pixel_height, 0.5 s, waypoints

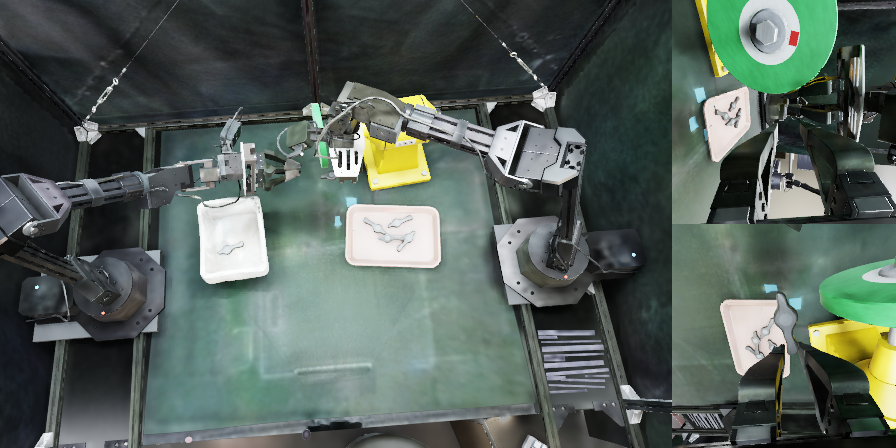R 14 870 409, -1 99 -12, 0 12 99, 13. L -93 856 411, 97 18 17, 17 -98 7, 22. Camera 1044, -1 95 32, 100 1 0

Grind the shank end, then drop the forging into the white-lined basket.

R341165190506498506487 L300170191501501491501
